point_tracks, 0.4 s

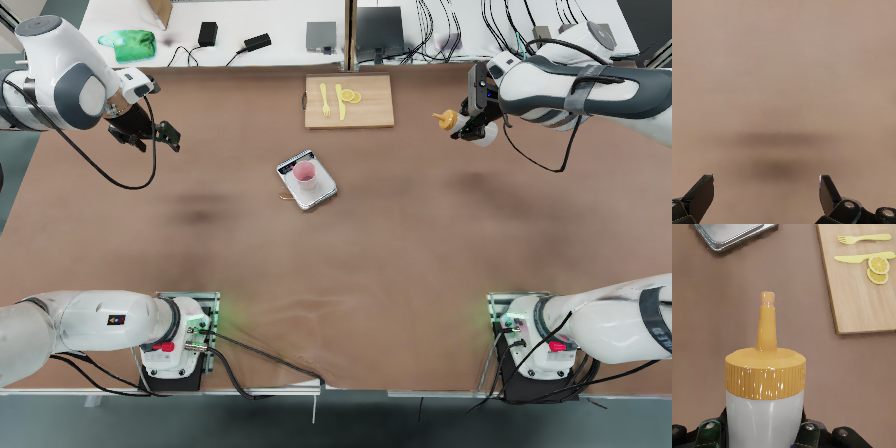R 343 -275 839, -37 17 92, 8 -97 21, 45. L -474 -201 801, 2 33 94, 100 -1 -1, 84. Camera 929, -2 -33 -94
0: (491.8, 105.2, 0.729)
1: (456.1, 138.1, 0.832)
2: (456.0, 117.6, 0.845)
10: (132.7, 120.9, 0.687)
11: (181.2, 149.8, 0.800)
12: (143.2, 150.3, 0.801)

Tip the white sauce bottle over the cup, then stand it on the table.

0: (466.6, 105.9, 0.717)
1: (437.4, 132.2, 0.829)
2: (437.9, 124.2, 0.834)
10: (131.3, 120.3, 0.684)
11: (180.4, 149.6, 0.796)
12: (142.4, 150.0, 0.799)
